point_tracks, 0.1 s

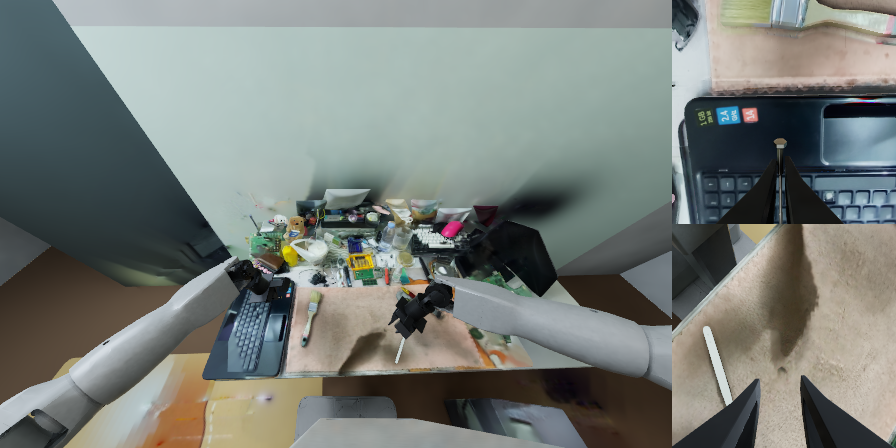R 201 352 646, -47 74 47, -65 -66 39, 29. L -233 280 719, 30 66 69, -3 73 -68, 6. Base. Camera 801, 0 -69 -72
0: (418.3, 307.8, 0.589)
1: (400.2, 332.8, 0.636)
2: (389.1, 320.4, 0.655)
10: (256.7, 283.4, 0.636)
11: (274.3, 300.7, 0.710)
12: (276.0, 293.8, 0.728)
base: (0.000, 0.000, 0.000)

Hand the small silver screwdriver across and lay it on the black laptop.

0: (418.8, 307.1, 0.585)
1: (402.9, 330.8, 0.641)
2: (391.2, 319.0, 0.659)
10: (254.9, 283.0, 0.641)
11: (269.7, 299.7, 0.719)
12: (271.1, 294.5, 0.733)
